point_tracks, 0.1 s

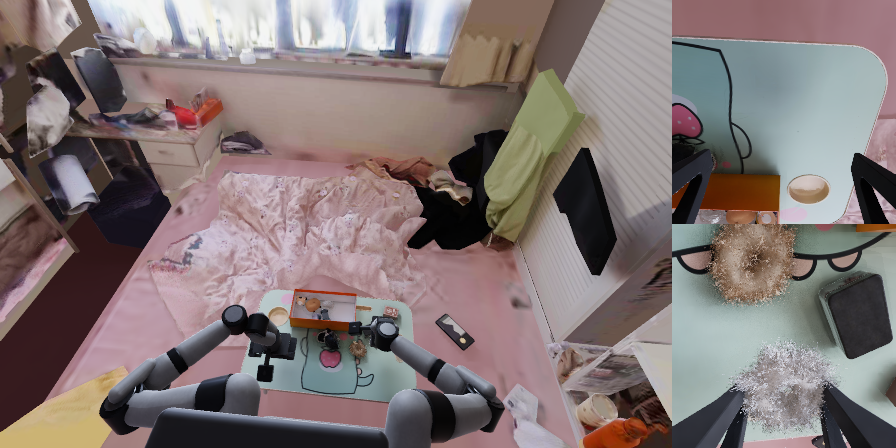R 151 412 1189, 0 63 78, 9 -78 62, 42. L -190 409 1049, -2 69 73, -100 -7 3, 89. Camera 1197, 2 -71 -71
0: (382.5, 327.4, 1.095)
1: (378.6, 349.4, 1.169)
2: (378.9, 331.9, 1.208)
10: (270.6, 338.0, 0.962)
11: (257.9, 353.6, 1.051)
12: (292.5, 356.4, 1.047)

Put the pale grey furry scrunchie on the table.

0: (381.6, 333.1, 1.115)
1: (377.5, 353.7, 1.191)
2: (377.7, 337.7, 1.226)
10: (271.2, 338.4, 0.961)
11: (258.5, 354.0, 1.050)
12: (293.1, 356.8, 1.046)
